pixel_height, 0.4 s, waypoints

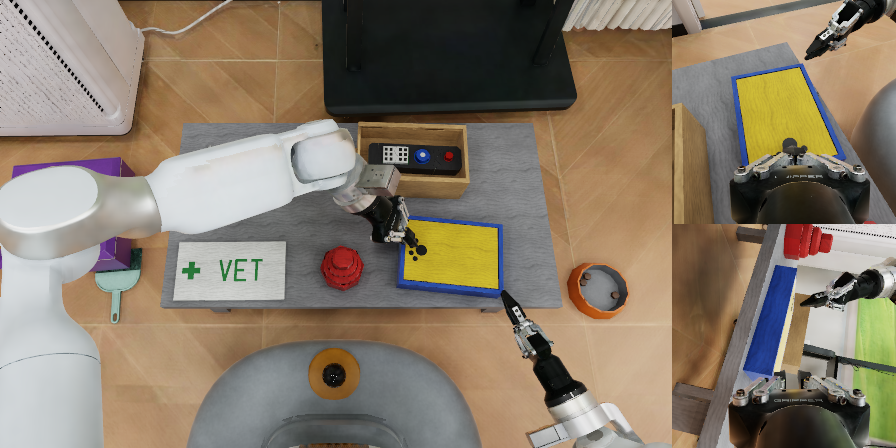R 304 853 168, -40 10 91, -20 -98 2, 15. L 148 854 267, 58 79 -22, -34 0 -94, 0. Camera 1198, 0 94 34, 100 0 0

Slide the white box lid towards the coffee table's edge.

R505297345500500500501 L414241361500500500500
